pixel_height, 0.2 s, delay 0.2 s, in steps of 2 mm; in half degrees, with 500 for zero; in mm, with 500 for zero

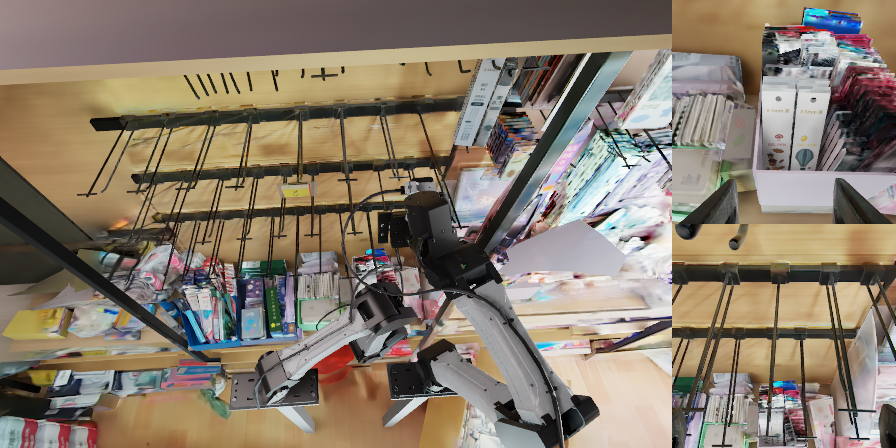R 137 612 440, -8 54 84, 100 0 9, 98. L 79 1109 425, -5 48 88, 99 -7 9, 47. Camera 1420, -2 83 56, 100 2 0

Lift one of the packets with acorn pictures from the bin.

R407214404 L368310142502499508499
